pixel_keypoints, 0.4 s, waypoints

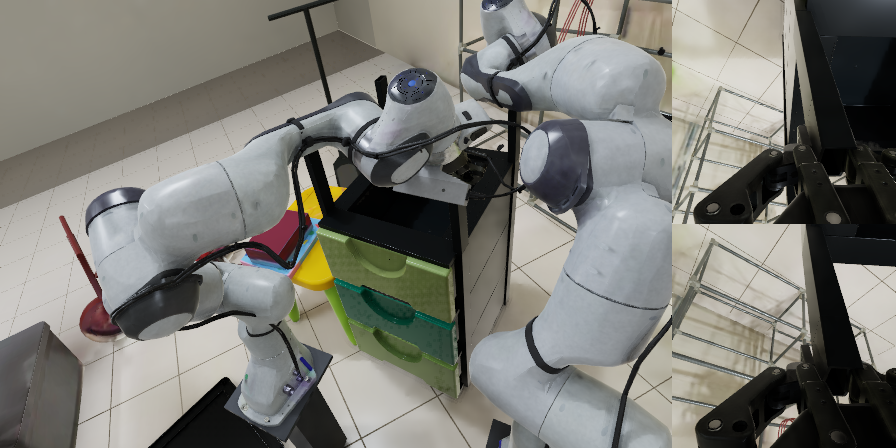R 480 -335 1058, 49 31 82, -81 -20 56, 23. L 261 -89 855, 46 32 83, -81 -23 54, 24. Camera 1455, -23 -72 -65

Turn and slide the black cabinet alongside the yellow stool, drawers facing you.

R659271533667313540659313527 L616388491623429485633430499
